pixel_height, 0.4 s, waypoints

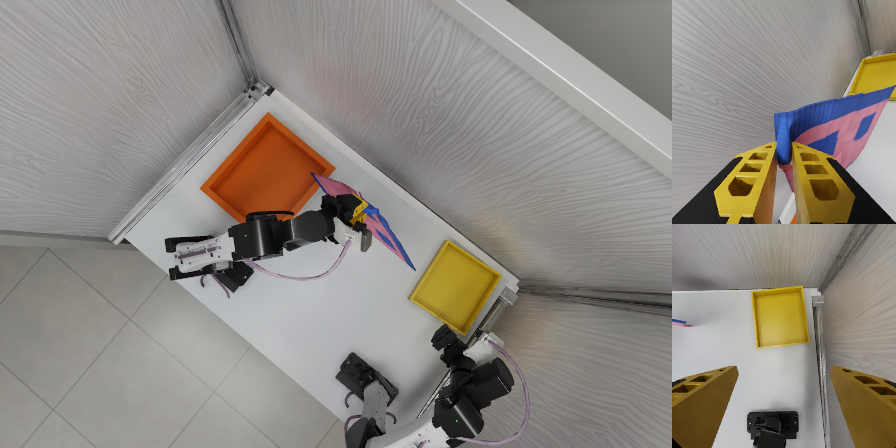R 323 935 -209, 33 86 38, 77 -1 -64, 94. L 60 791 111, 84 41 37, 1 66 -75, 11. Camera 1254, 0 100 10, 100 0 0

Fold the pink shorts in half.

R464343319500500500501 L366205478512502500489
